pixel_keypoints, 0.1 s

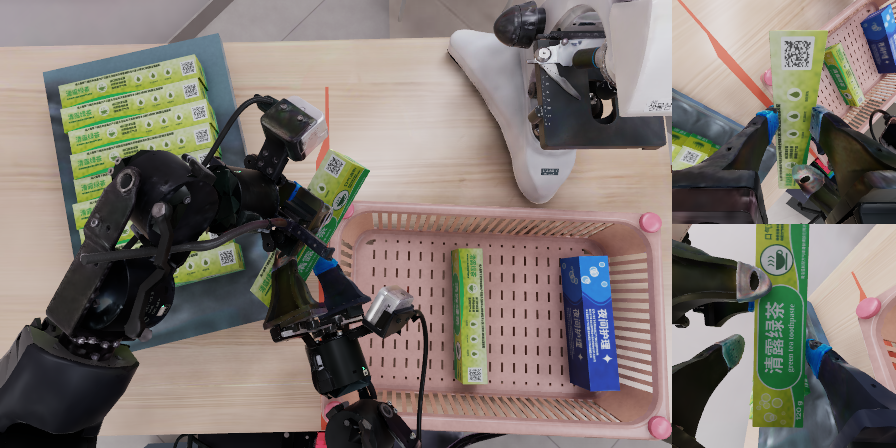R -38 32 527, -33 -91 26, 51 6 86, 59. L -23 -18 512, 51 0 86, 72 54 -43, 26. Camera 714, 0 -13 -99

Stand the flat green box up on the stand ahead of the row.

R502701504444544504486546510 L403466494488481504475467482
